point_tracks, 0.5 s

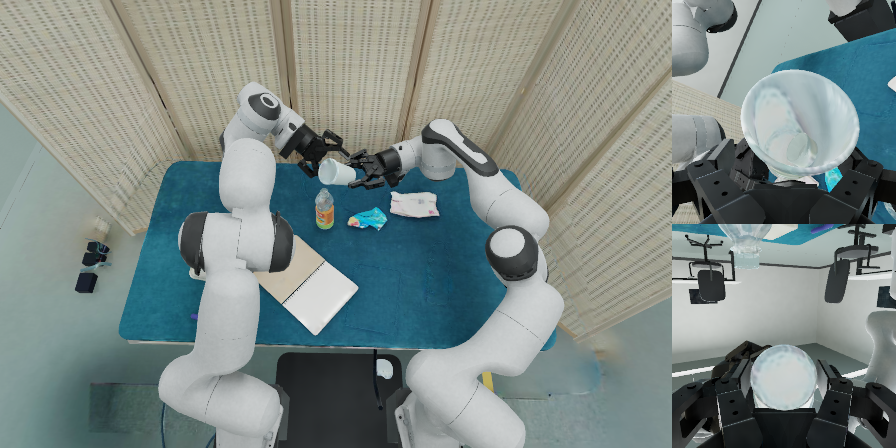R 37 -142 1154, -91 35 -21, 41 79 -46, 56. L 5 -160 1124, 76 61 20, -62 62 47, 85. Camera 1228, 1 -50 -87
0: (384.3, 163.4, 1.180)
1: (343.2, 166.9, 1.172)
2: (354.0, 185.7, 1.137)
10: (305.4, 141.6, 1.100)
11: (326.7, 181.0, 1.149)
12: (349.3, 156.1, 1.099)

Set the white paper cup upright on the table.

0: (384.3, 163.4, 1.180)
1: (343.2, 167.0, 1.172)
2: (353.9, 185.7, 1.137)
10: (306.4, 143.0, 1.100)
11: (326.4, 182.9, 1.150)
12: (349.9, 158.7, 1.101)
